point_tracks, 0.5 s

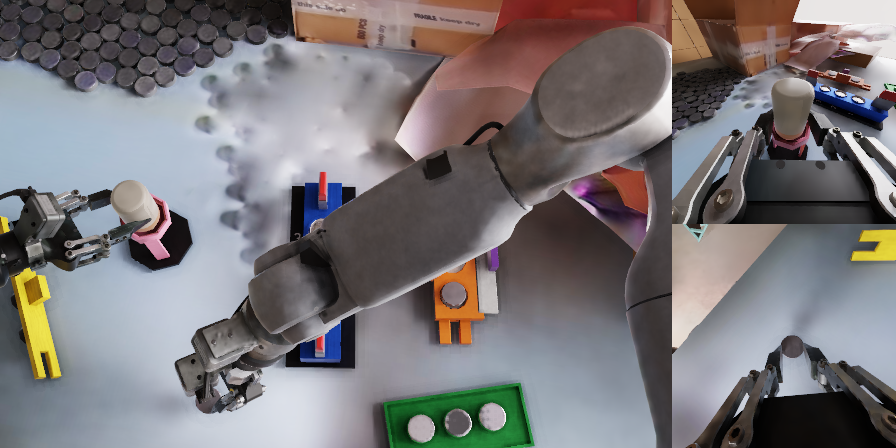R -166 230 948, -42 54 73, -52 -80 30, 32. L -263 -21 934, 78 -34 53, 55 78 -29, 45. Camera 1002, 0 -34 -94
0: (240.1, 361.1, 0.861)
1: (220.0, 415.3, 0.940)
2: (201.3, 380.8, 0.955)
10: (43.0, 240.8, 0.871)
11: (146.1, 227.7, 0.925)
12: (122.9, 188.8, 0.944)

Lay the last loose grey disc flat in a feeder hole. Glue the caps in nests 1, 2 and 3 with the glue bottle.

0: (296.5, 305.9, 0.785)
1: (262.4, 358.2, 0.869)
2: (254.3, 344.2, 0.875)
10: (23.1, 224.2, 0.814)
11: (125.7, 196.8, 0.874)
12: (118.3, 184.1, 0.880)
